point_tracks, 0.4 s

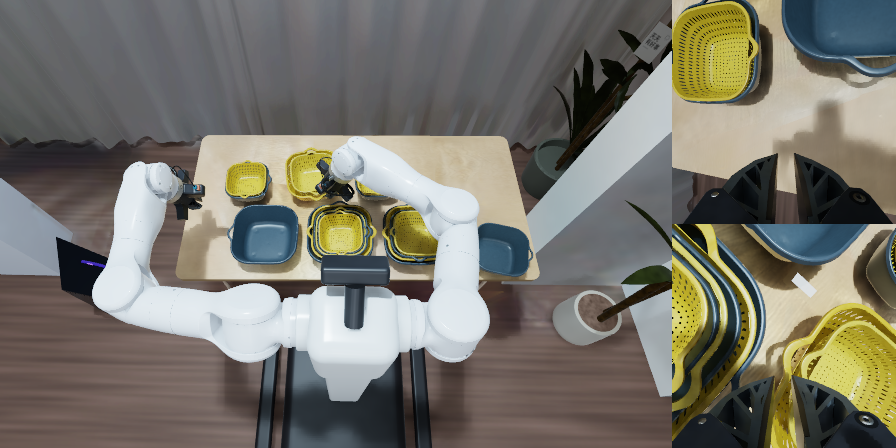R -31 -105 1318, -33 34 88, -63 -78 7, 12. L -434 -66 1264, 19 18 96, 6 98 -20, 12. Camera 1240, 0 -46 -89
0: (339.0, 175.6, 1.212)
1: (329.7, 195.7, 1.316)
2: (323.6, 188.2, 1.319)
10: (176.6, 193.3, 1.148)
11: (198.5, 207.9, 1.261)
12: (198.6, 198.1, 1.267)

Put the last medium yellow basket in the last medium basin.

0: (342.1, 171.5, 1.217)
1: (333.0, 191.1, 1.323)
2: (327.9, 183.1, 1.327)
10: (176.6, 193.1, 1.148)
11: (198.5, 207.7, 1.261)
12: (198.6, 198.1, 1.267)
